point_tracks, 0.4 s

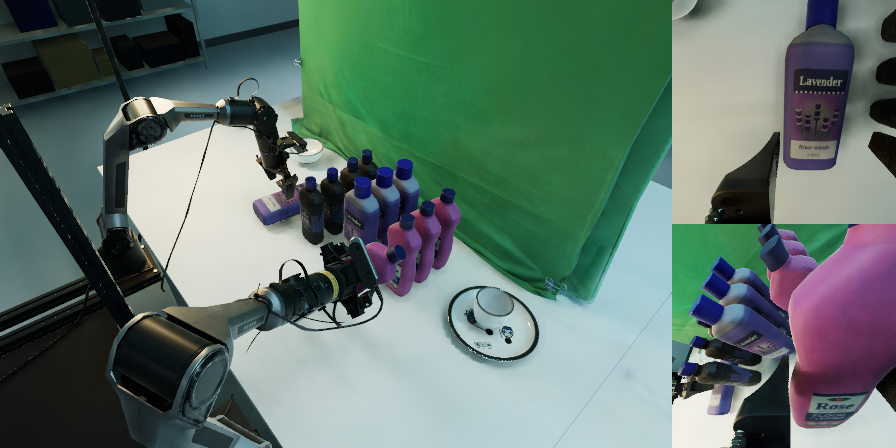R 48 97 807, 50 -8 86, 42 90 -16, 79. L -151 -109 1104, 11 69 71, 54 56 -63, 99. Camera 771, 0 -73 -68
0: (328.9, 285.2, 0.704)
1: (349.5, 250.2, 0.815)
2: (370.5, 295.4, 0.800)
10: (271.0, 148.1, 1.018)
11: (291.0, 195.6, 1.067)
12: (271.4, 173.8, 1.141)

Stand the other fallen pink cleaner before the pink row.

0: (331.2, 278.8, 0.731)
1: (363.0, 252.3, 0.828)
2: (380.4, 274.1, 0.807)
10: (273.6, 147.4, 1.020)
11: (292.5, 194.9, 1.070)
12: (272.7, 172.4, 1.144)
